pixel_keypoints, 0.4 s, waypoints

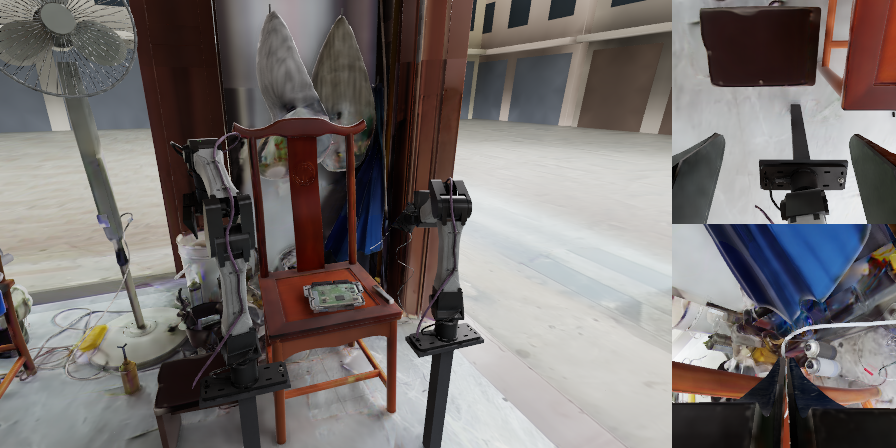R 240 -2 1467, -27 -5 96, 73 64 23, 1. L -343 20 1015, -13 69 71, 95 -11 28, 87. Camera 1094, 0 -94 -34

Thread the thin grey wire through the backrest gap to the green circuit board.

R572502500558498501560501499 L373463500
